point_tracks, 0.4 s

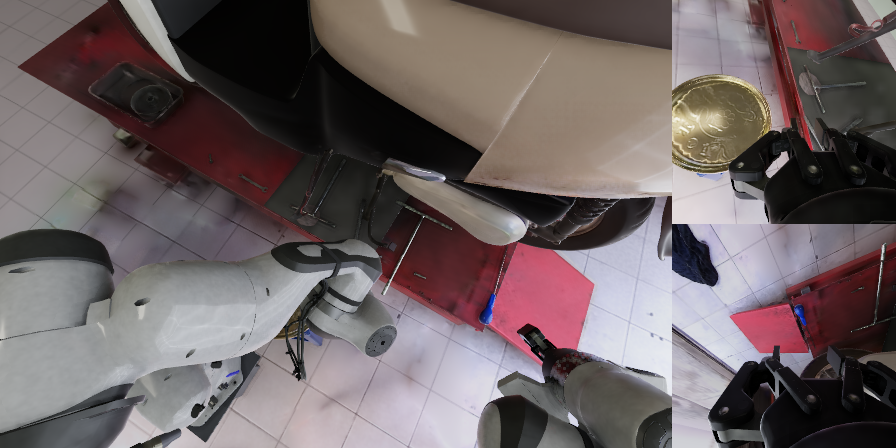R 399 249 615, 25 11 96, -60 -77 24, 70. L -29 104 864, -32 -31 90, 66 -75 -2, 32. Camera 1296, 0 -39 -92
0: (568.5, 372.3, 0.499)
1: (557.8, 371.6, 0.604)
2: (523.1, 331.8, 0.626)
10: (340.1, 282.6, 0.756)
11: (331.7, 254.8, 0.863)
12: (319.4, 269.0, 0.865)

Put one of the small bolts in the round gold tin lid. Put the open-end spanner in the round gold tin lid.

0: (499.3, 306.1, 0.626)
1: (488.8, 320.3, 0.732)
2: (477.4, 290.2, 0.751)
10: (306.9, 240.0, 0.740)
11: (301.5, 229.0, 0.858)
12: (291.0, 245.1, 0.850)
